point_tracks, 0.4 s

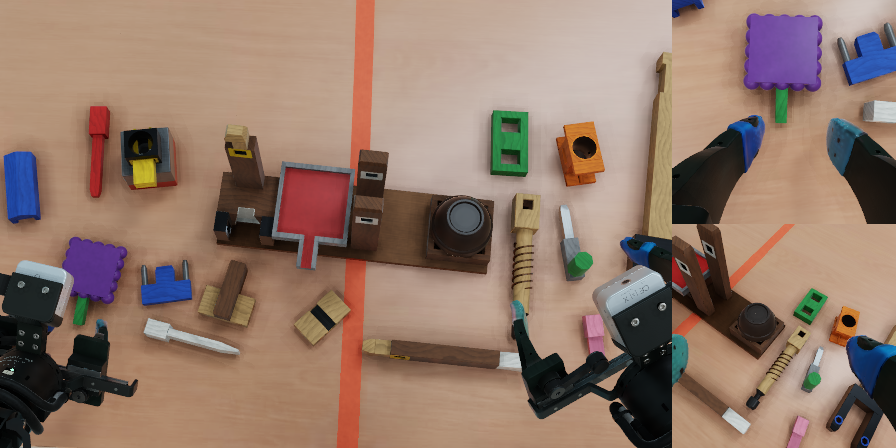R 187 46 738, -38 -63 68, 87 -49 4, 92. L -241 94 877, 13 -34 93, 97 22 -6, 38. Camera 914, 0 -29 -96
0: (671.7, 399.3, 0.657)
1: (513.7, 318.0, 0.736)
2: (638.7, 247.4, 0.740)
10: (17.3, 392.1, 0.765)
11: (105.4, 333.5, 0.875)
12: (45.0, 319.2, 0.878)

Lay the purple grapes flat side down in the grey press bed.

10: (12.6, 383.1, 0.774)
11: (100.3, 330.5, 0.886)
12: (40.4, 316.8, 0.889)
